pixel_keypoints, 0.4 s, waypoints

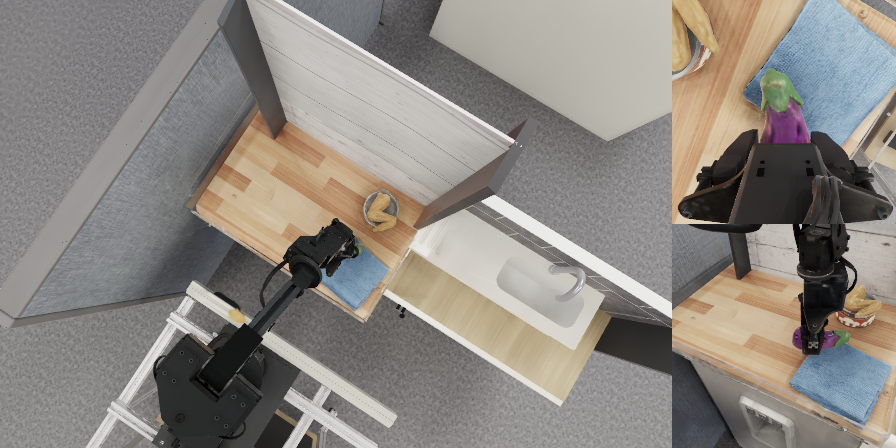R -7 46 782, -1 13 99, -12 98 -13, 40. Camera 828, 0 -10 -99

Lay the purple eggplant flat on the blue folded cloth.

R509565512514552508501579514
